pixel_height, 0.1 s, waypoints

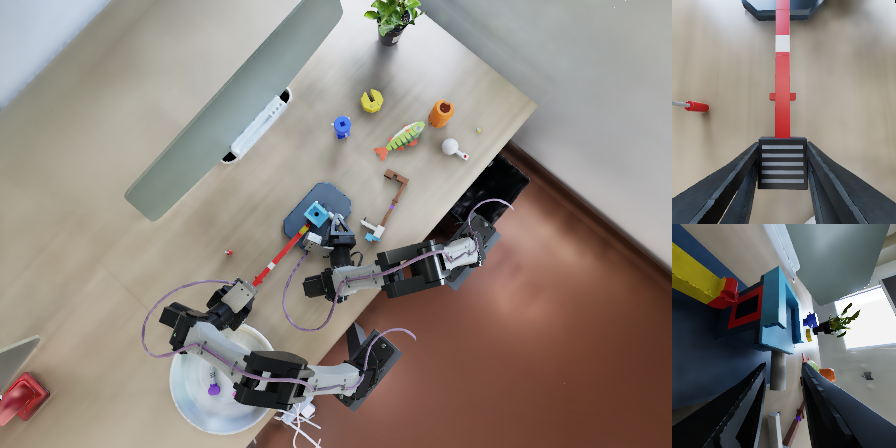R -6 1119 119, -13 32 94, 32 -88 34, 35. L -253 1121 -83, 35 85 39, 75 0 -67, 44. Camera 1176, 0 100 10, 100 0 0

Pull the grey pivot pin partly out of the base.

R336222053497502498501 L244295055499499500456
